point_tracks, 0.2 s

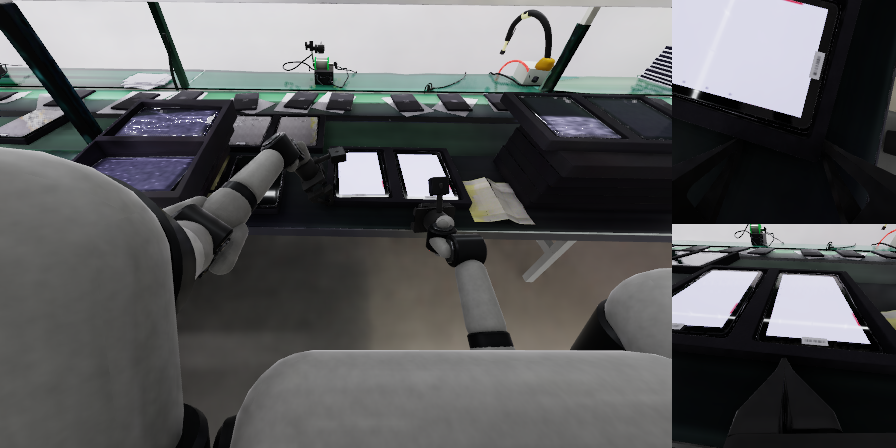R 240 -46 723, -8 -40 91, 100 -7 6, 0. L -28 -96 757, 47 49 74, 25 73 -64, 90. Base. Camera 499, 1 -69 -72
0: (439.8, 224.9, 0.613)
1: (417.1, 208.1, 0.722)
2: (424.0, 207.6, 0.724)
10: (303.7, 165.4, 0.669)
11: (330.9, 204.4, 0.722)
12: (322.5, 180.4, 0.793)
base: (0.000, 0.000, 0.000)

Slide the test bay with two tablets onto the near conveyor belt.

0: (440.2, 224.3, 0.613)
1: (417.4, 207.6, 0.722)
2: (424.3, 207.1, 0.723)
10: (304.0, 165.1, 0.669)
11: (331.1, 204.1, 0.722)
12: (322.8, 180.2, 0.792)
base: (0.010, 0.000, 0.000)
